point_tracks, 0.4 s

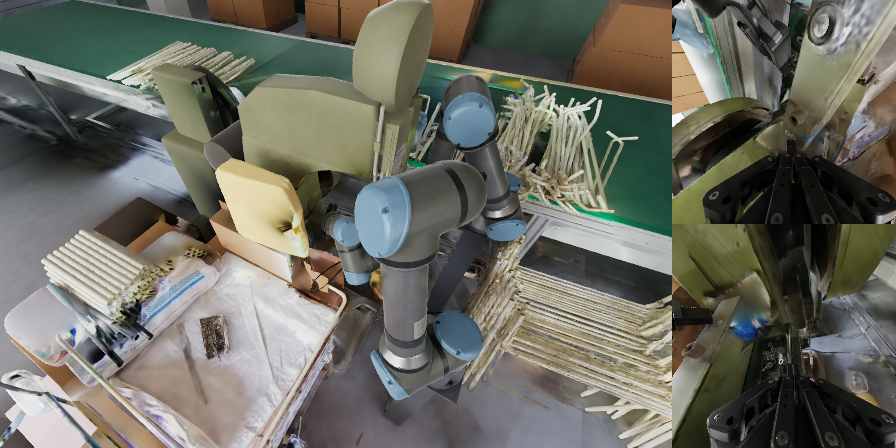R 72 -7 1196, -71 30 64, 48 -46 75, 4. L -38 -14 1088, -23 -10 97, -21 98 5, 0. Camera 984, 0 -65 -76
0: (378.0, 212.5, 1.120)
1: (352.8, 223.7, 1.187)
2: (355.4, 221.0, 1.205)
10: (332.6, 223.4, 0.972)
11: (324.9, 222.8, 1.088)
12: (326.0, 217.4, 1.087)

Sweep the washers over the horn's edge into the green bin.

0: (378.0, 212.5, 1.120)
1: (353.0, 223.5, 1.189)
2: (355.2, 221.2, 1.204)
10: (335.9, 223.2, 0.972)
11: (327.8, 222.7, 1.089)
12: (329.0, 217.2, 1.088)
